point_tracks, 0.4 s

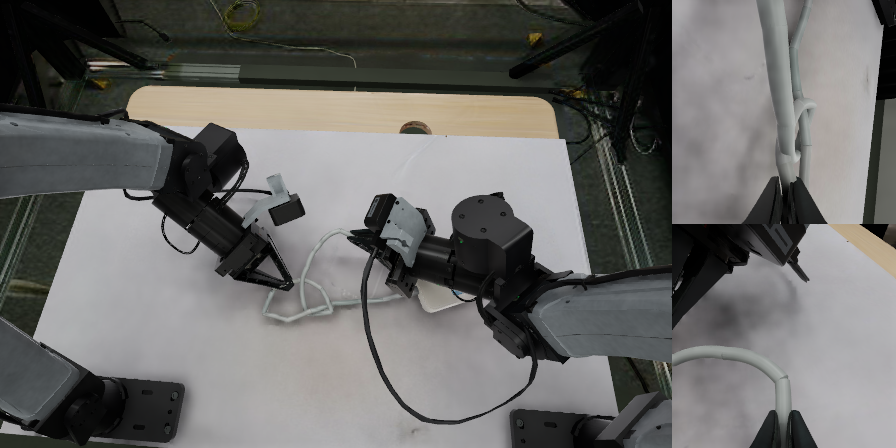R 31 20 528, -82 -21 53, 40 -87 27, 6. L -72 77 528, 70 64 32, 20 25 -95, 6. Camera 558, -3 -38 -93
0: (442.8, 261.9, 0.464)
1: (354.6, 247.2, 0.524)
2: (361.9, 230.5, 0.531)
10: (214.4, 223.7, 0.490)
11: (284.6, 283.7, 0.516)
12: (283.3, 276.3, 0.540)

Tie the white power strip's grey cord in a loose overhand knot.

0: (445.0, 271.4, 0.466)
1: (359.3, 252.6, 0.531)
2: (365.3, 240.0, 0.536)
10: (217.4, 222.1, 0.485)
11: (289.6, 279.6, 0.515)
12: (288.6, 273.4, 0.534)
